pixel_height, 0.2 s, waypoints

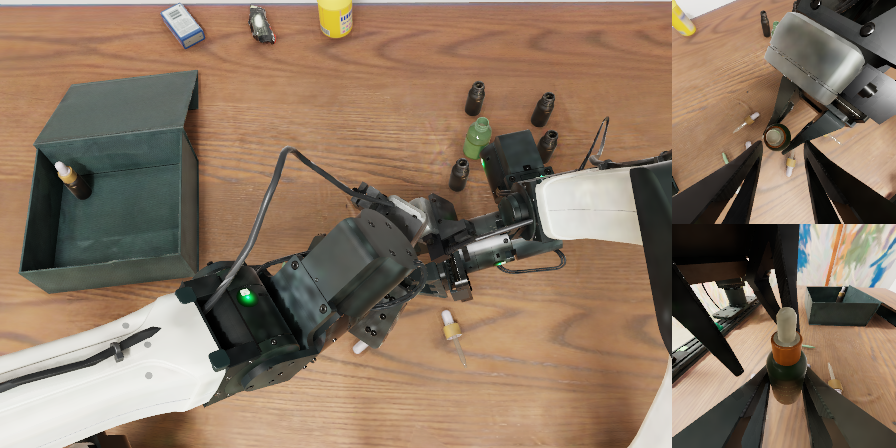R 21 616 241, -95 25 -17, -17 1 98, 31. L 17 572 225, 37 76 53, 81 1 -58, 43. Camera 711, -5 90 44, 100 5 0

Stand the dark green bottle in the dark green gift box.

R382271095500500500486 L381254145506488495495
